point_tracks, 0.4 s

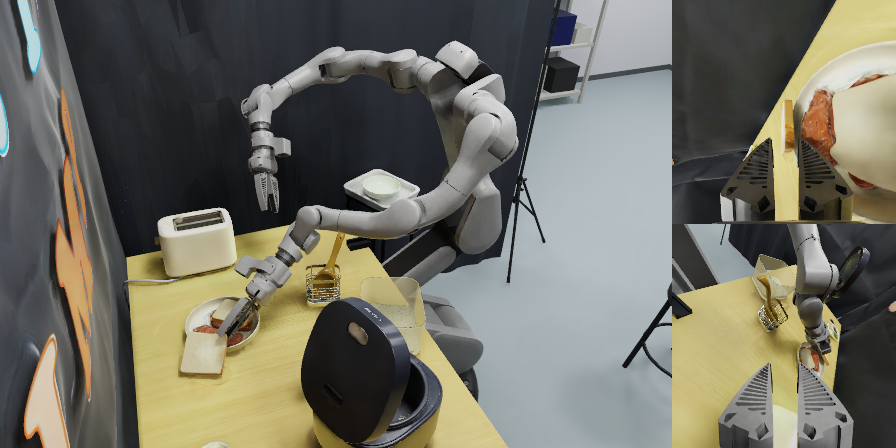R -206 -53 1681, 13 97 -19, -47 -11 -88, 47. L -294 289 1445, -59 76 -28, 6 38 92, 46. Camera 1123, 0 -83 -56
0: (265.1, 169.9, 1.704)
1: (275.4, 208.4, 1.711)
2: (262.9, 205.5, 1.652)
10: (253.8, 296.8, 1.478)
11: (228.2, 335.1, 1.476)
12: (222.0, 330.2, 1.414)

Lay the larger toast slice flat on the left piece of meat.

0: (265.1, 169.9, 1.704)
1: (275.6, 208.5, 1.711)
2: (262.7, 205.5, 1.651)
10: (248.9, 301.8, 1.471)
11: (223.2, 340.4, 1.470)
12: (216.7, 335.5, 1.407)
